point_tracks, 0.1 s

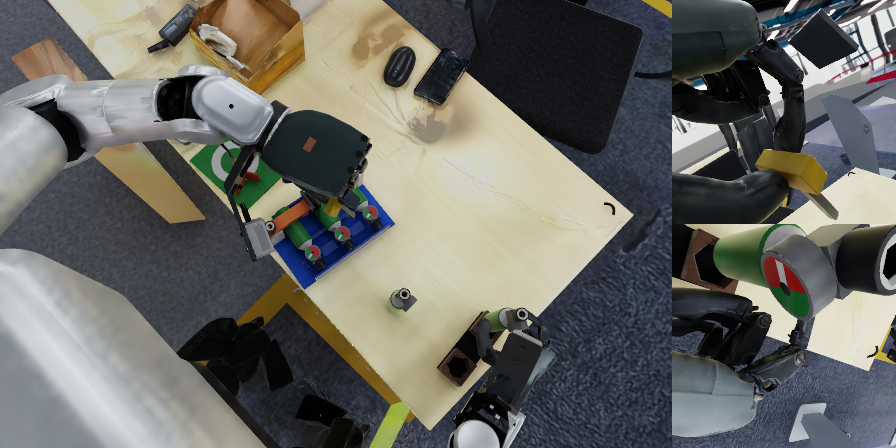R 277 155 757, -25 -78 58, 95 -32 -4, 33, tips 23 101 129, 3 147 140, -23 94 76, -48 99 82, -69 120 74. L 1 -30 608, 43 32 85, -80 -30 52, 9, tips 20 -67 81, 8 -126 133, -18 -102 65, -33 -120 76, -54 -128 64. Camera 901, 0 -30 -95
0: (542.9, 391.7, 0.688)
1: (490.3, 324.2, 0.758)
2: (521.6, 313.9, 0.756)
3: (0.023, 0.101, 0.129)
4: (0.003, 0.147, 0.140)
5: (-0.023, 0.094, 0.076)
6: (-0.048, 0.099, 0.082)
7: (-0.069, 0.120, 0.074)
10: (289.8, 161.6, 0.507)
11: (327.7, 198.3, 0.616)
12: (345.6, 204.4, 0.601)
13: (0.020, -0.067, 0.081)
14: (0.008, -0.126, 0.133)
15: (-0.018, -0.102, 0.065)
16: (-0.033, -0.120, 0.076)
17: (-0.054, -0.128, 0.064)

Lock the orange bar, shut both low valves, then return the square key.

0: (540.5, 394.7, 0.704)
1: (499.9, 324.7, 0.773)
2: (511.5, 321.2, 0.773)
4: (0.003, 0.146, 0.140)
10: (290.1, 161.5, 0.507)
11: (330.7, 199.3, 0.613)
12: (342.9, 203.5, 0.603)
